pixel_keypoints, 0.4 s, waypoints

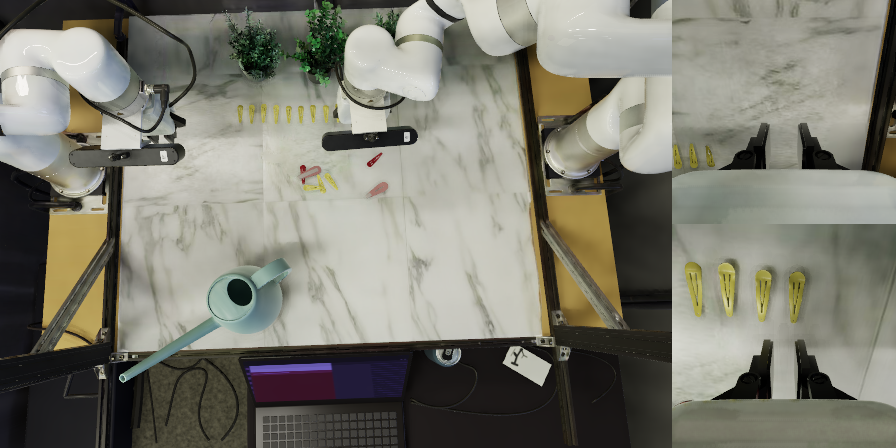R 54 -218 978, 1 17 98, 100 -9 1, 16. L -338 -174 885, 0 17 99, -100 3 -1, 23. Camera 967, 0 -17 -98

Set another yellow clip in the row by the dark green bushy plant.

R500408458494441462506430465 L302329500316368500341367500
